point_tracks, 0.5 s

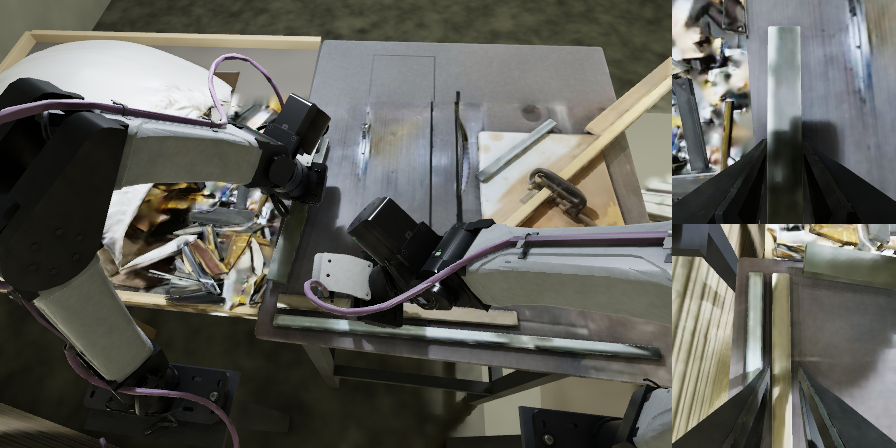R 25 117 604, -46 36 81, 9 -89 45, 28. L -57 -69 719, 13 4 99, 98 17 -14, 34. Camera 619, -6 -48 -87
0: (398.3, 280.5, 0.507)
1: (351.3, 315.2, 0.593)
2: (353.6, 285.0, 0.615)
10: (287.9, 176.0, 0.600)
11: (318.9, 188.7, 0.716)
12: (290.6, 184.2, 0.723)

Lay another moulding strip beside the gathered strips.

0: (437.6, 260.3, 0.466)
1: (377.5, 298.0, 0.551)
2: (379.4, 266.8, 0.572)
10: (291.0, 169.4, 0.545)
11: (327.0, 185.1, 0.657)
12: (305.3, 177.3, 0.666)
